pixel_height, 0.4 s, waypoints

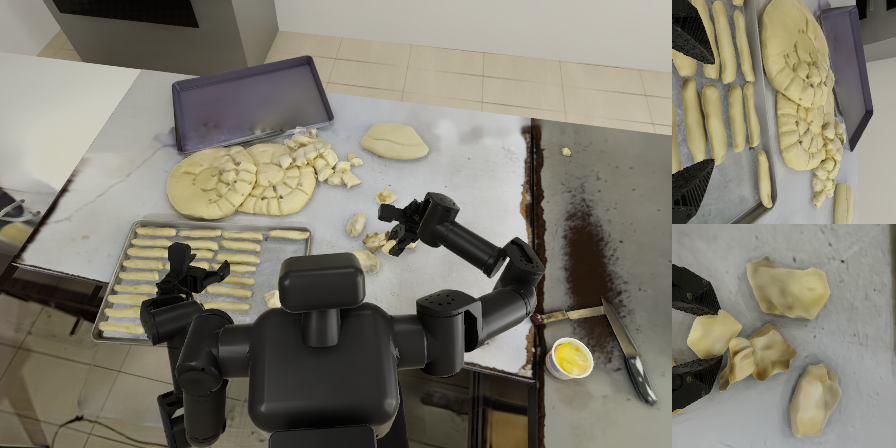R 156 1247 652, -34 94 3, 11 1 99, 39. L -403 1105 552, 17 60 79, 98 1 -22, 95. Camera 1274, -2 86 51, 100 3 0

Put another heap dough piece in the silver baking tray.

R392235100501500500498
